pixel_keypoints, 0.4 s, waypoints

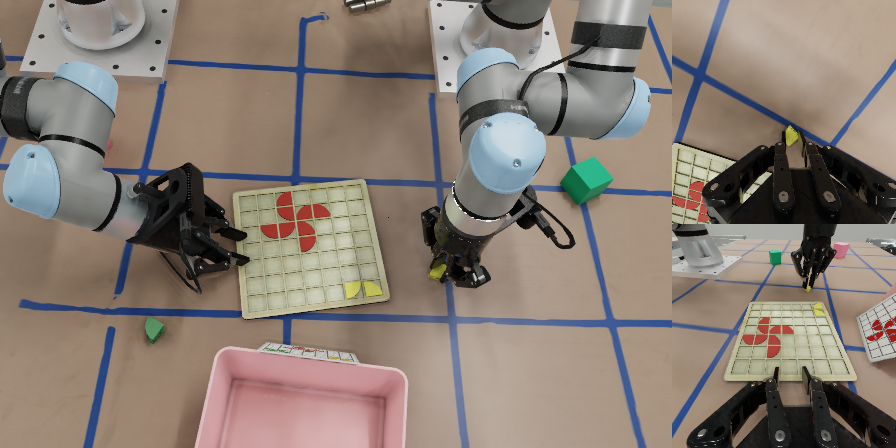R -146 36 890, 65 28 70, 15 86 -48, 40. L 162 69 895, -6 49 87, 50 77 -40, 23. Camera 817, 7 -50 -87

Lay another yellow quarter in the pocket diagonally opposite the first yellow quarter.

R337502500403512499406560501 L632490460615560469608544459
